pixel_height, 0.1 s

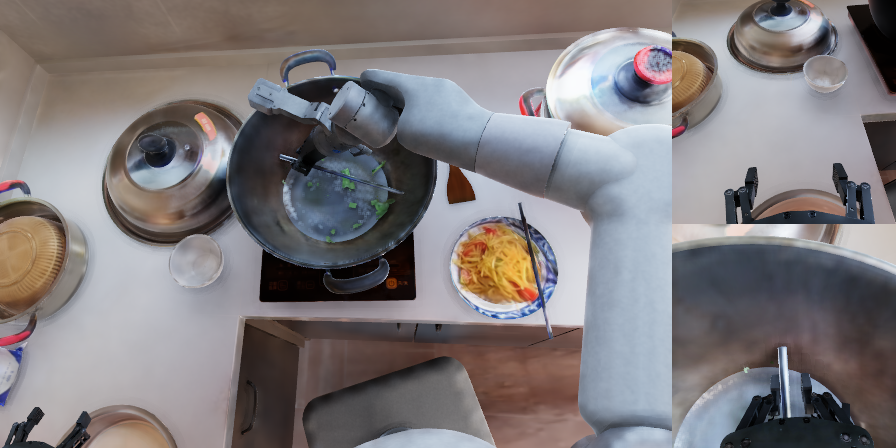R -169 760 409, -53 82 22, 39 0 92, 20. L -492 665 -42, 6 57 82, 100 -1 -6, 70. Camera 874, -12 93 34, 99 13 0

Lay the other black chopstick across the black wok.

R302158118497504505501
